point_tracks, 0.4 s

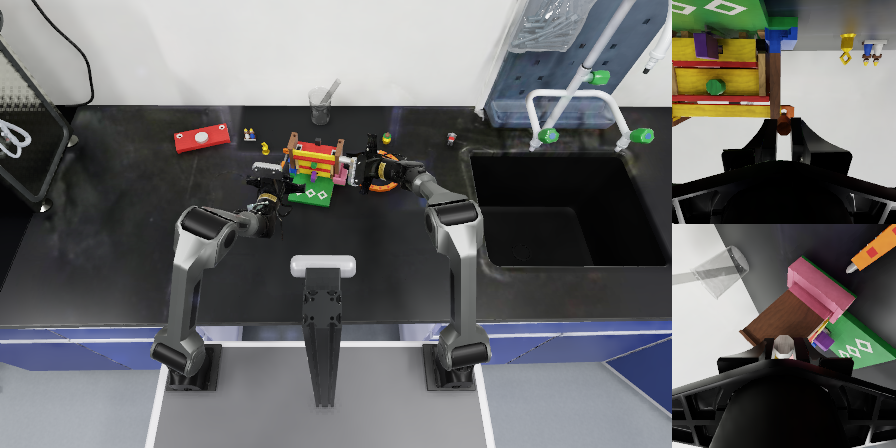R 40 -180 1178, -68 -28 68, -13 96 25, 19. L -151 -162 1163, 17 -75 63, -98 -15 8, 12. Camera 1038, 2 -50 -87
0: (382.1, 168.7, 1.097)
1: (351.0, 154.1, 1.173)
2: (349.1, 167.6, 1.183)
10: (270.7, 196.9, 1.087)
11: (276.8, 165.7, 1.164)
12: (287.9, 167.3, 1.162)

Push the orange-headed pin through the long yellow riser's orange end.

0: (382.1, 168.6, 1.097)
1: (350.6, 157.3, 1.176)
2: (349.6, 164.3, 1.181)
10: (271.1, 195.1, 1.091)
11: (279.0, 164.5, 1.168)
12: (285.9, 165.5, 1.166)
